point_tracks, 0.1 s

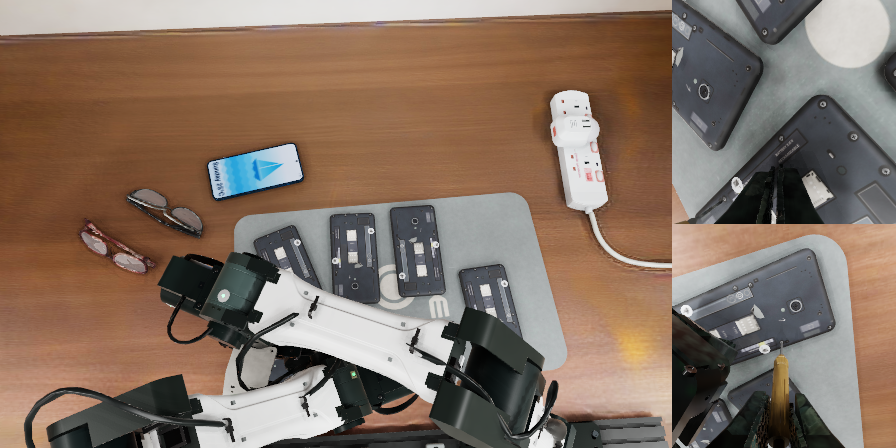R -88 155 781, 2 35 94, -99 -15 8, 10. L -28 183 851, -18 -15 97, 73 64 23, 0. Camera 886, -1 -34 -94
0: (259.2, 319.9, 0.668)
1: (282.9, 338.0, 0.779)
2: (261.7, 334.4, 0.782)
10: (330.8, 379.6, 0.734)
11: (322.4, 349.9, 0.853)
12: (312.6, 342.1, 0.848)

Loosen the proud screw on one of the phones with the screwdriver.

0: (258.4, 315.7, 0.659)
1: (279.0, 334.6, 0.771)
2: (264.7, 332.2, 0.772)
10: (331.3, 380.0, 0.735)
11: (323.0, 351.4, 0.854)
12: (313.2, 343.5, 0.849)
